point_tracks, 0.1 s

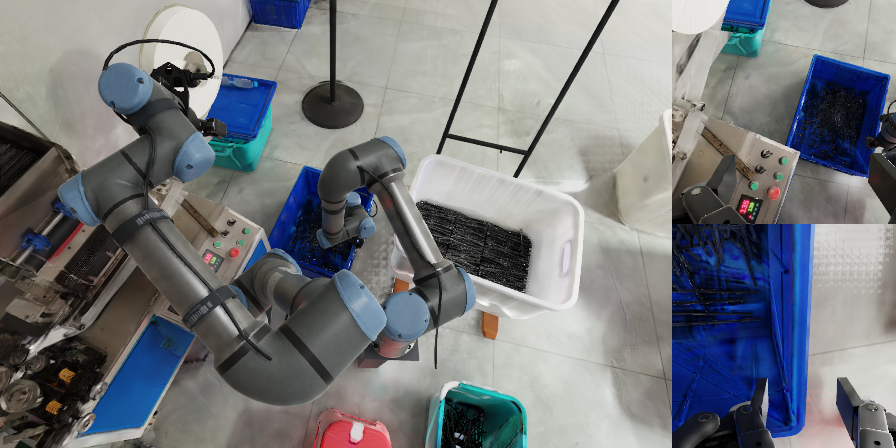R 62 115 1606, 1 69 72, 94 24 -24, 49. L -324 -215 840, 0 -2 100, 100 2 0, 87. Camera 1778, 2 -46 -89
0: (349.9, 231.2, 1.519)
1: (342.4, 247.0, 1.614)
2: (356.6, 250.8, 1.597)
10: (179.3, 121.6, 0.720)
11: (224.0, 135.5, 0.840)
12: (179.6, 134.6, 0.841)

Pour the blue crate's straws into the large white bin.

0: (349.8, 236.8, 1.538)
1: (342.4, 252.3, 1.632)
2: (356.4, 256.0, 1.615)
